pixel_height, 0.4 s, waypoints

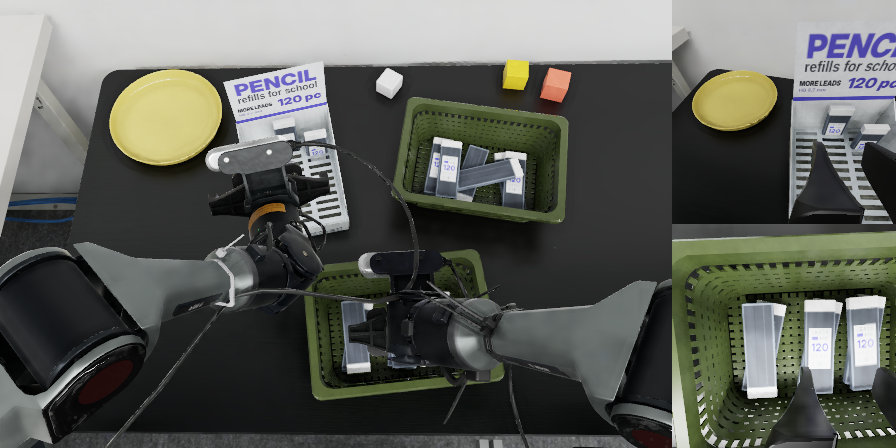R 60 768 202, 0 97 25, 100 -1 3, 48. L -115 683 400, -17 48 86, 98 1 19, 31. Camera 847, -3 91 42, 100 4 0

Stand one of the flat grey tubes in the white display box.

R401343025503499503499 L266164165500500500499
